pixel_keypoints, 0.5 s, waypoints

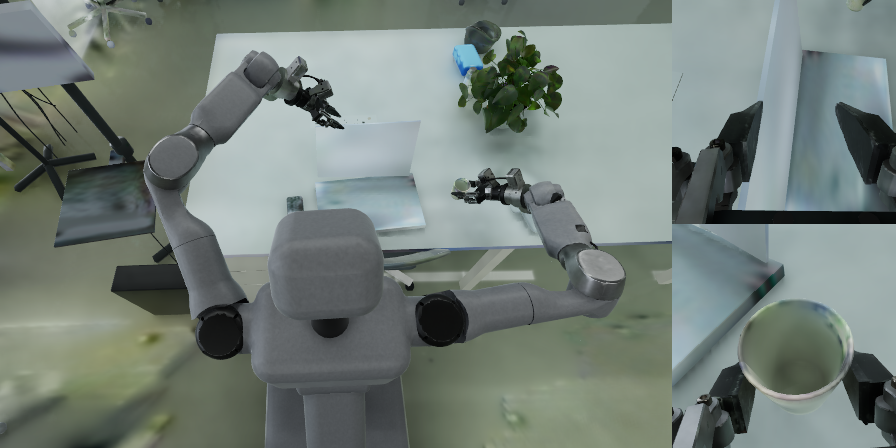R 432 -125 1300, -58 -16 80, 67 -66 34, 53. L 12 -317 1136, 70 23 68, 19 85 -49, 50. Camera 1192, 0 -46 -89

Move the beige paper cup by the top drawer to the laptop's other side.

R663463531627465531637450528 L475320500506360497502334502
